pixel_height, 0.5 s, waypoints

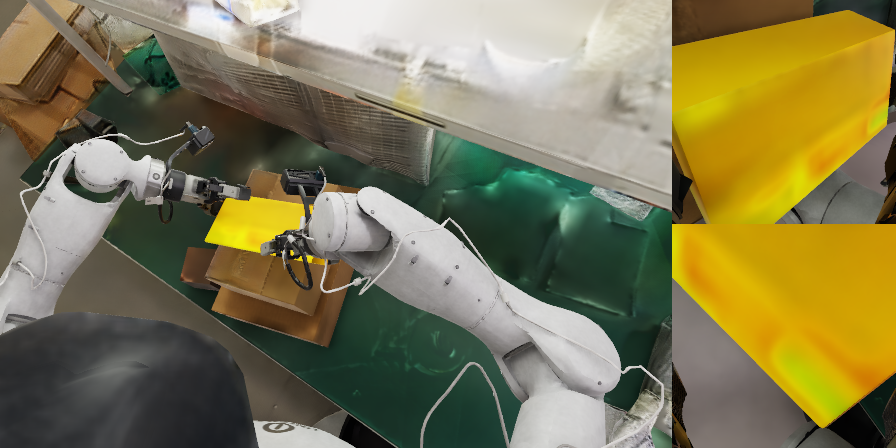R -251 705 291, -61 76 20, 79 59 17, 120. L -365 690 400, 69 72 4, 70 -66 -26, 120. Camera 1008, -22 88 42, 97 24 0

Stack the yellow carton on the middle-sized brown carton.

R281248287501499501500 L235197302500501498500
